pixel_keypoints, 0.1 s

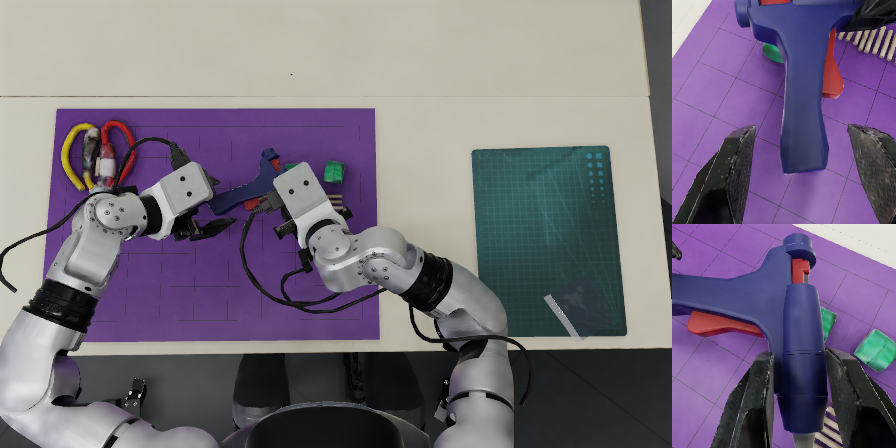R -55 -35 789, -38 -47 80, 85 -51 11, 25. L -158 -29 783, 63 -16 76, 43 89 -16, 52. Camera 864, 2 -18 -98

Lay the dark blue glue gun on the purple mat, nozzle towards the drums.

R492526500450471501471453499 L310489505398507504375434505
